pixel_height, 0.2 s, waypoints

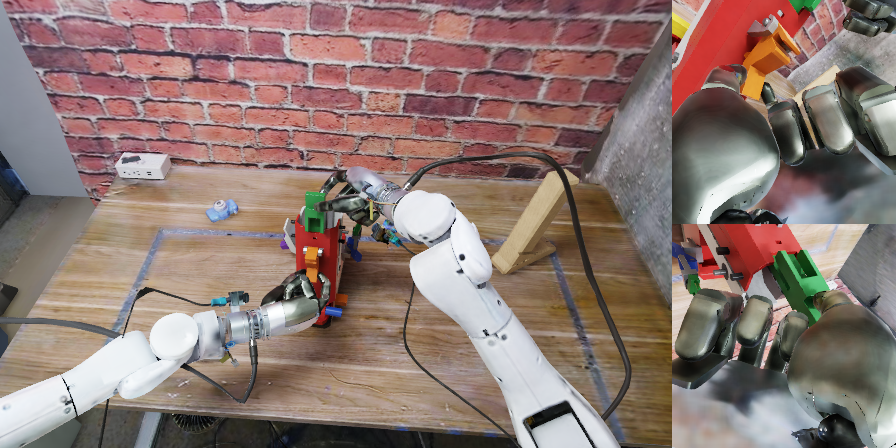R -34 569 579, -85 51 15, -29 -21 -93, 12, tips 3 -150 241, 3 -170 243, 12 -136 156, 36 -137 150, 50 -146 133. L -50 708 516, 23 1 97, 97 -4 -23, 19, tips -39 156 226, -39 187 225, -16 150 130, 6 152 125, 21 163 111. Camera 880, 0 74 68, 100 0 0

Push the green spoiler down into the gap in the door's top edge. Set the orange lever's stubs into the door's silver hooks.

R318206303500500500488t500500500m500500500r500500500 L311274171500500500481t500500500i500500500m500500500r500500500
